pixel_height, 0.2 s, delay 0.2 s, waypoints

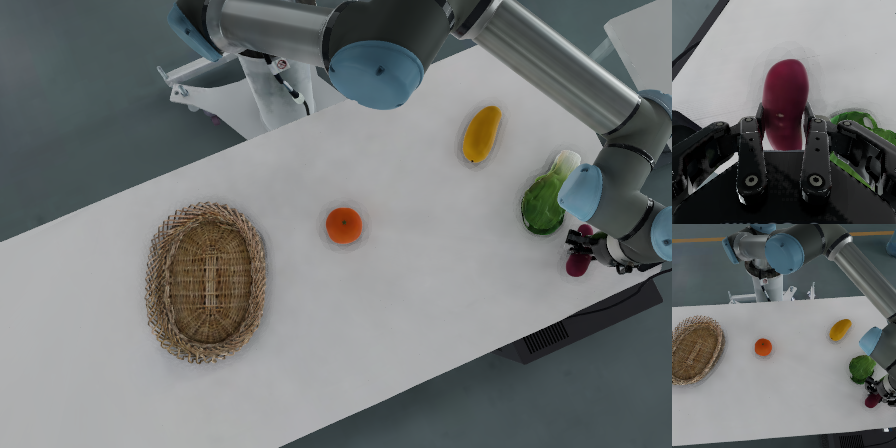R 487 1030 94, 1 100 0, -94 1 35, 39. Camera 1073, 0 99 15, 100 0 0

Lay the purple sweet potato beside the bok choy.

R578253024500500500461
